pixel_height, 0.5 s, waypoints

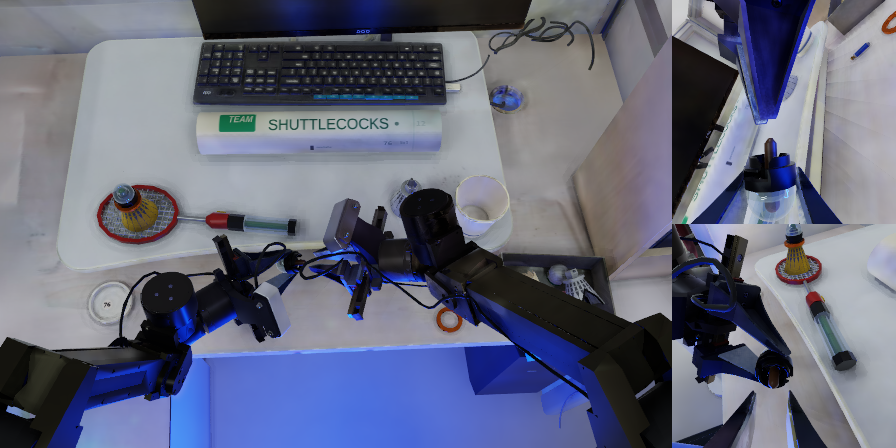R -26 779 316, -89 43 16, 25 16 96, 21. L -74 802 323, 80 16 58, 25 79 -56, 33. Camera 909, 0 90 43, 100 1 0

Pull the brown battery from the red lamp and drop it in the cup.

R308263121500501501499 L287263107500500500467
